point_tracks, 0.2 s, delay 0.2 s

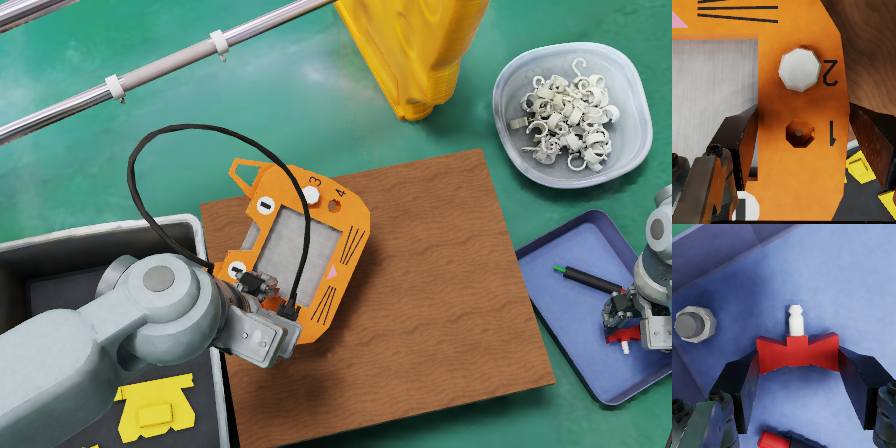R 446 168 1191, 2 54 84, -100 8 -3, 49. L -88 114 967, 21 13 97, -39 92 -4, 55. Camera 1193, 0 -35 -94
0: (648.5, 297.2, 1.090)
1: (645.6, 330.7, 1.192)
2: (601.6, 334.4, 1.190)
10: (233.7, 313.5, 0.851)
11: (254.1, 342.3, 0.966)
12: (277.5, 287.4, 0.968)

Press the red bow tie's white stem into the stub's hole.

0: (663.7, 285.2, 1.039)
1: (651.8, 321.8, 1.142)
2: (614.4, 320.5, 1.142)
10: (233.9, 313.9, 0.851)
11: (256.5, 337.3, 0.966)
12: (275.5, 292.6, 0.968)
